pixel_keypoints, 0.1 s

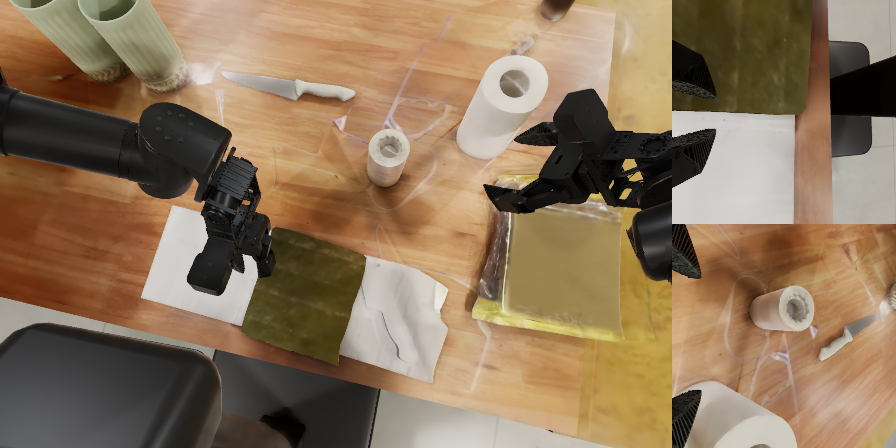R 258 -100 707, -49 -17 85, 59 -79 17, 95. L -158 87 799, -5 54 84, -97 -24 9, 30. Camera 853, -4 -24 -97

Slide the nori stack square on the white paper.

R722417500638449500671373499 L413526525406567522433579521
